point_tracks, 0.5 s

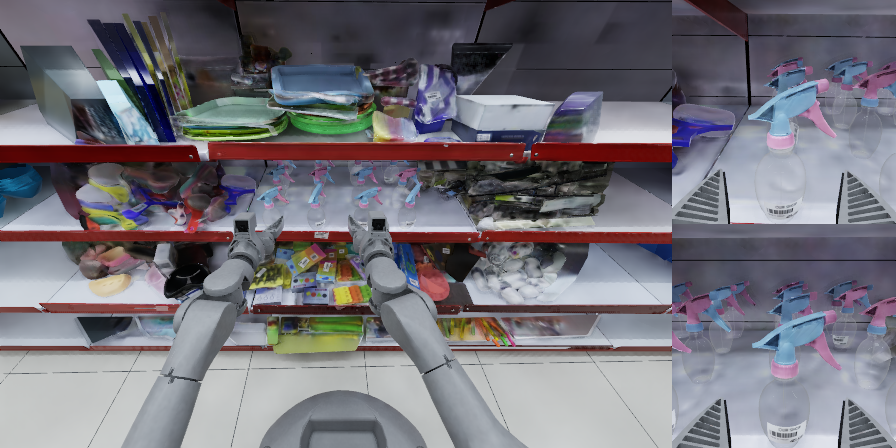R 96 -17 792, -2 -45 89, 100 0 2, 92. L -223 -13 786, -2 -44 90, 100 -1 1, 93. Camera 611, 0 -75 -66
0: (371.5, 237.1, 0.684)
1: (348.5, 218.7, 0.791)
2: (383.4, 218.6, 0.793)
10: (255.9, 238.6, 0.678)
11: (283.9, 219.7, 0.787)
12: (248.4, 220.1, 0.785)

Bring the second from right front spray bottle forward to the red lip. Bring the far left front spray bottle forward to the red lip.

0: (371.5, 237.7, 0.684)
1: (348.2, 219.5, 0.791)
2: (383.8, 219.3, 0.793)
10: (255.5, 239.2, 0.677)
11: (283.9, 220.4, 0.786)
12: (248.0, 220.7, 0.784)
